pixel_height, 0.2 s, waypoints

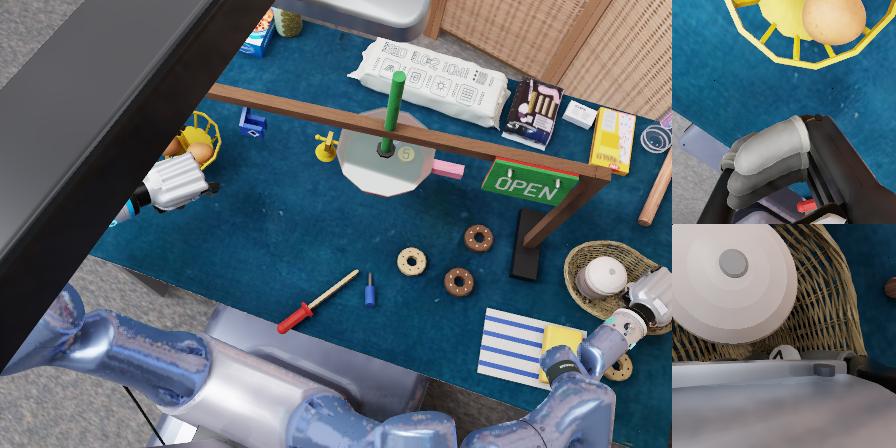R 589 1049 249, -2 92 38, 76 -23 60, 27, tips -23 83 133, -28 128 133, -29 83 76, -47 87 73, -63 88 64. L -271 947 400, 10 99 -5, 90 -7 43, 42, tips 33 78 135, 38 139 133, 36 85 76, 53 87 71, 70 91 66. Camera 1083, 0 94 35, 100 0 0

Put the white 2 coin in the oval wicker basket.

R632288033500500500511t500499500i500501500 L194199136500500500505t500500500i500500500
